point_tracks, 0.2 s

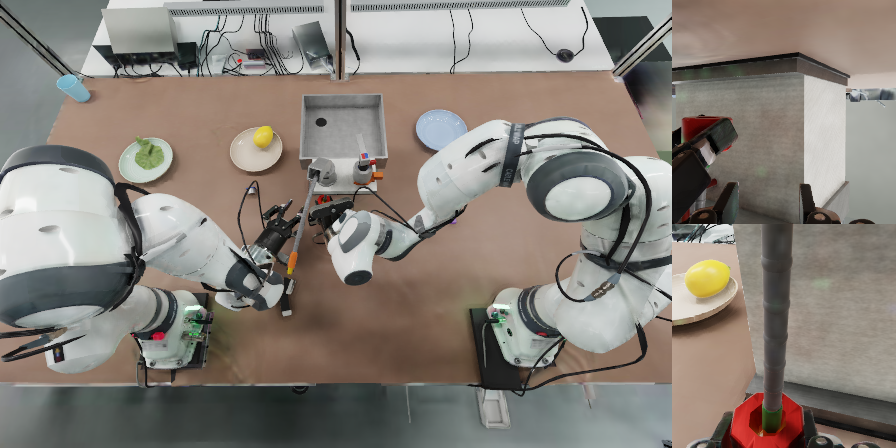R -40 -73 944, -27 -58 77, 95 -29 11, 43. L -129 -57 895, 48 -78 40, -88 -45 17, 40. Camera 937, -1 -35 -94
0: (333.5, 222.9, 0.852)
1: (315.2, 204.9, 0.941)
2: (333.1, 199.6, 0.948)
10: (274.0, 236.2, 0.846)
11: (287.4, 201.9, 0.900)
12: (303.6, 210.1, 0.889)

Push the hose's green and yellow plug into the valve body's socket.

0: (338.0, 220.5, 0.817)
1: (324.0, 199.0, 0.904)
2: (330.7, 196.9, 0.907)
10: (274.0, 236.2, 0.846)
11: (287.5, 201.9, 0.900)
12: (303.5, 210.1, 0.889)
